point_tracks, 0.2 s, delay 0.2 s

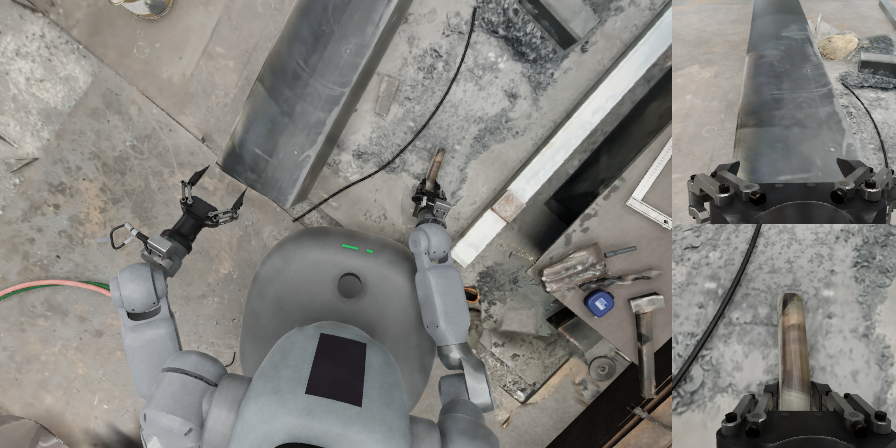R 286 -132 1288, 17 -61 78, 95 32 4, 32. L -244 -103 948, 45 -77 45, 86 51 1, 97. Camera 1101, -8 14 -99
0: (430.0, 203.0, 1.194)
1: (422.1, 177.9, 1.286)
2: (438.0, 183.4, 1.289)
10: (194.9, 218.9, 0.894)
11: (249.7, 191.4, 0.949)
12: (204.9, 164.7, 0.948)

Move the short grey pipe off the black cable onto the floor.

0: (431.0, 200.5, 1.196)
1: (428.2, 177.9, 1.290)
2: (434.3, 180.1, 1.290)
